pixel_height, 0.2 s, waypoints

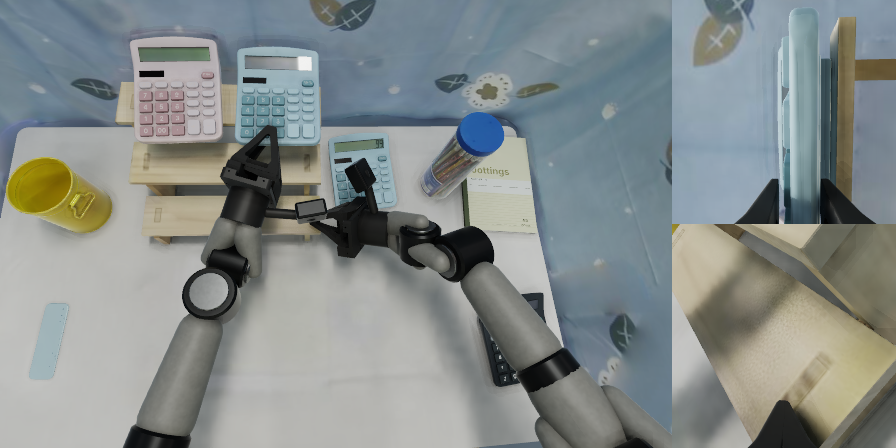R 9 584 179, -87 43 22, 47 62 63, 0. L -60 457 266, 26 -8 96, -1 100 9, 17. Camera 649, 7 96 29, 100 -8 0

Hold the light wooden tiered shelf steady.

R316222062499500499500 L270137192500500500533
